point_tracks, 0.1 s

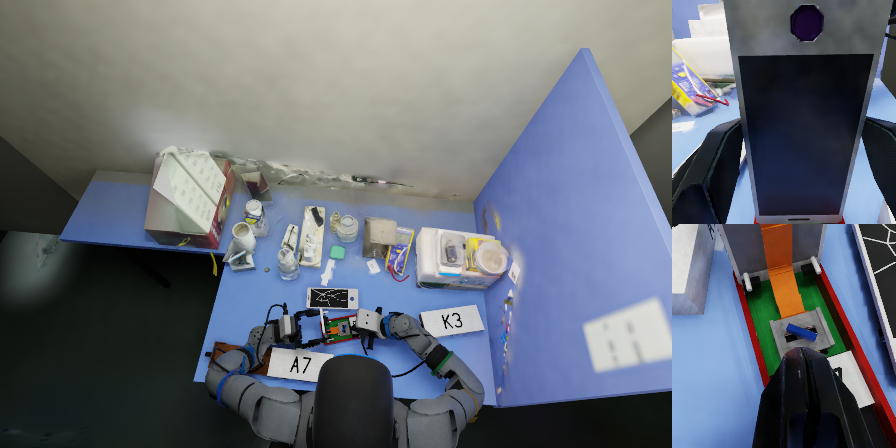R 51 298 962, -77 22 61, 15 -86 49, 0. L -36 274 906, 98 -18 -1, 15 86 -48, 64. Camera 1026, 2 -50 -87
0: (390.3, 327.1, 0.889)
1: (353.6, 331.9, 0.957)
2: (354.4, 324.9, 0.967)
10: (278.8, 333.8, 0.907)
11: (324.8, 342.1, 0.886)
12: (320.6, 310.6, 0.926)

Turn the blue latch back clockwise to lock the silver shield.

0: (387.6, 327.7, 0.886)
1: (352.4, 332.9, 0.958)
2: (353.4, 325.8, 0.968)
10: (278.8, 333.8, 0.907)
11: (324.5, 339.8, 0.889)
12: (320.9, 312.6, 0.923)
